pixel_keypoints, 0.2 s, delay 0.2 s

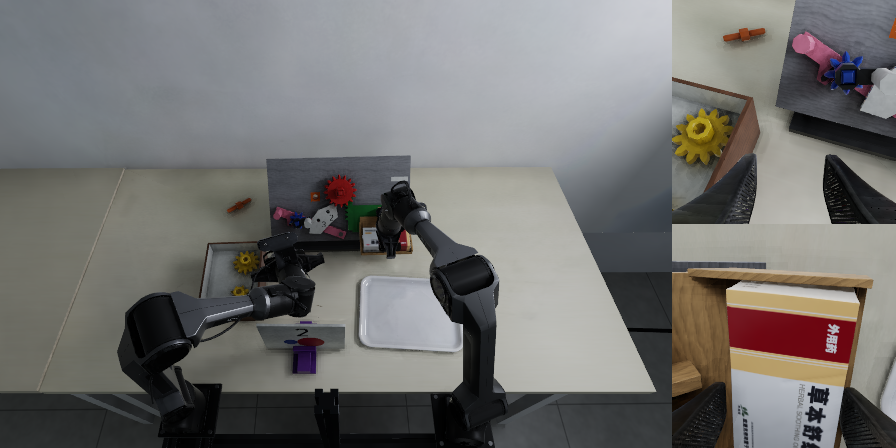R 133 34 1103, -1 38 93, 2 93 -38, 69. L -124 77 986, -24 -28 93, 95 -25 17, 41. Camera 1030, -1 -56 -83

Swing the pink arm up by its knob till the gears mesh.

R558484462549486468553538464 L439535549456513546429507548
